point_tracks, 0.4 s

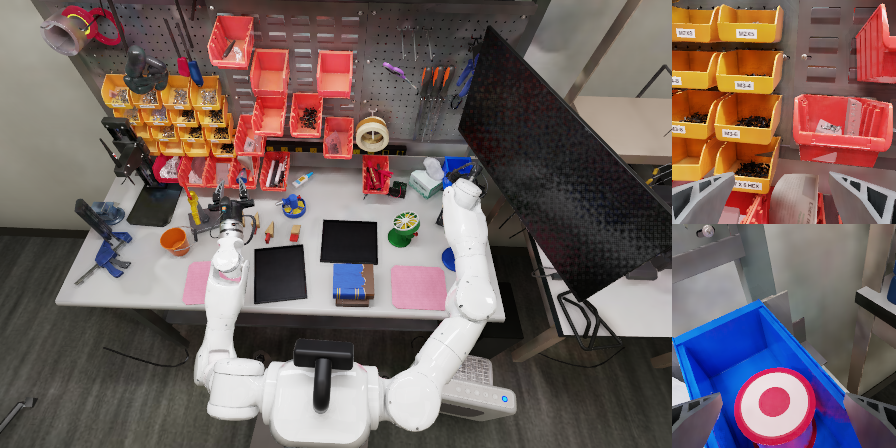R 478 -158 1298, 39 -31 87, 83 53 -18, 66. L -351 -141 1201, -10 -90 42, 99 -10 1, 50. Camera 1198, 1 -54 -84
0: (464.2, 188.0, 1.194)
1: (456.1, 174.8, 1.306)
2: (477.3, 186.7, 1.291)
10: (231.4, 214.0, 1.150)
11: (242.5, 181.4, 1.202)
12: (221.9, 183.5, 1.201)

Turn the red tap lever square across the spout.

0: (460.1, 188.2, 1.190)
1: (454.7, 172.2, 1.296)
2: (476.1, 183.8, 1.279)
10: (214.1, 207.1, 1.110)
11: (225.0, 180.5, 1.193)
12: (204.2, 184.9, 1.188)
